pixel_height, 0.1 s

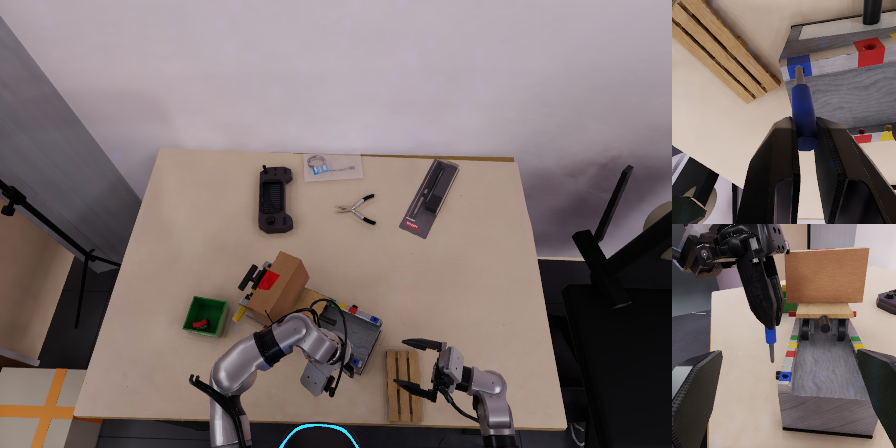R 133 898 175, -96 7 28, 29 9 95, 78. L 18 930 193, 32 94 9, -74 19 65, 11. Camera 1099, 0 88 48, 100 1 0

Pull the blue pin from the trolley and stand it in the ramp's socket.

R403362201500500500499 L351353171500494504489
